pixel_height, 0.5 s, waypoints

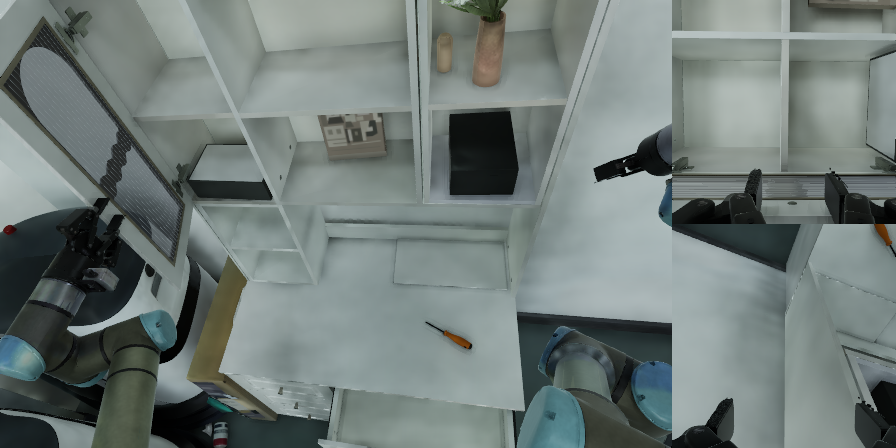R 453 709 586, -7 87 49, -98 1 -17, 87. L -566 561 515, 17 1 99, 0 100 -1, 48. Camera 1388, -15 79 59, 98 18 0

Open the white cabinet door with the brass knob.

L095214828500500500501
